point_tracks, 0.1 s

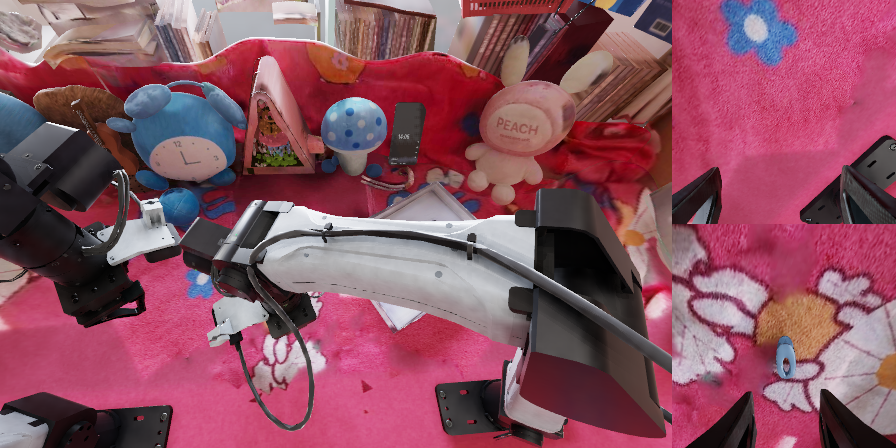R -78 144 483, -2 51 86, -44 -78 45, 39. L -297 91 412, -4 52 86, 63 68 -38, 69. Camera 547, 4 -50 -86
0: (278.3, 287.1, 0.380)
1: (295.7, 326.5, 0.470)
2: (282.6, 294.5, 0.496)
10: (62.4, 251.6, 0.309)
11: (138.8, 313.4, 0.395)
12: (116.8, 265.3, 0.429)

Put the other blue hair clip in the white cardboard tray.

0: (278.1, 289.0, 0.385)
1: (295.5, 327.8, 0.476)
2: (282.3, 295.6, 0.502)
10: (62.6, 251.4, 0.309)
11: (139.1, 313.3, 0.395)
12: (116.9, 265.0, 0.429)
